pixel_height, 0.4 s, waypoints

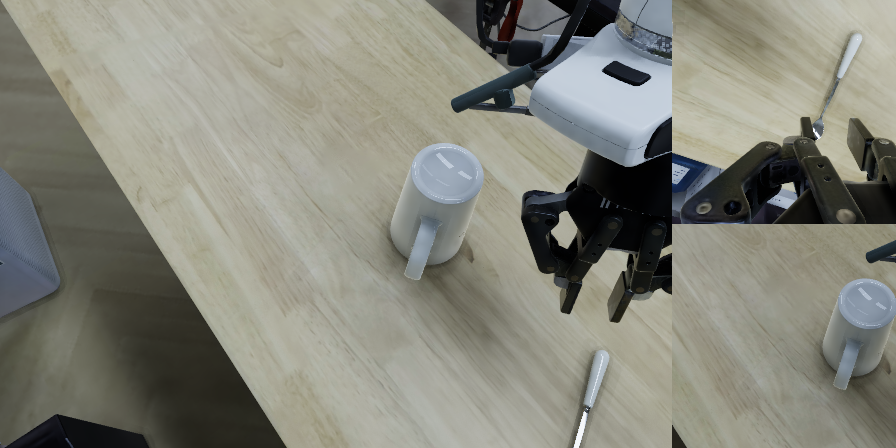R 200 382 129, 5 93 -36, 96 -15 -25, 31. Camera 535, 0 89 45, 100 0 0

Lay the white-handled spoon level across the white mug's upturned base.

R609394047544523501501
